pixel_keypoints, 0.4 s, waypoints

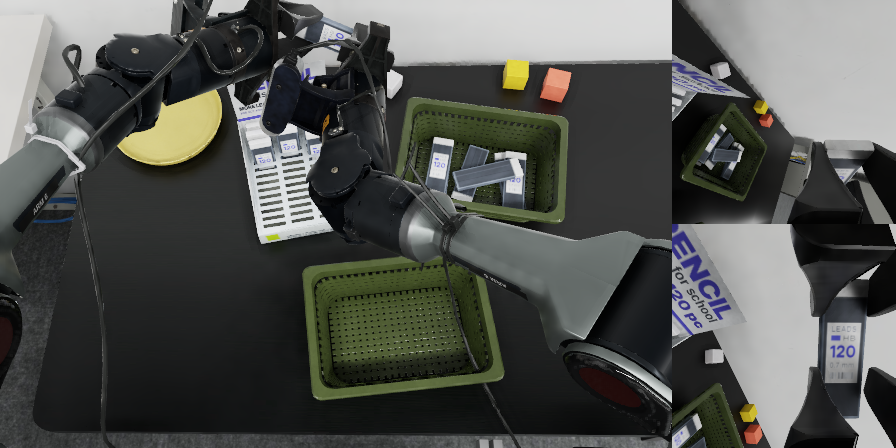R 23 -190 674, 4 -75 66, 28 -63 -72, 36. L -35 -215 674, 65 -42 63, 29 -63 -72, 31. Camera 847, -4 -42 -91

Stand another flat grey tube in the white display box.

R519358488512290496531214483 L386249502472183508463231497
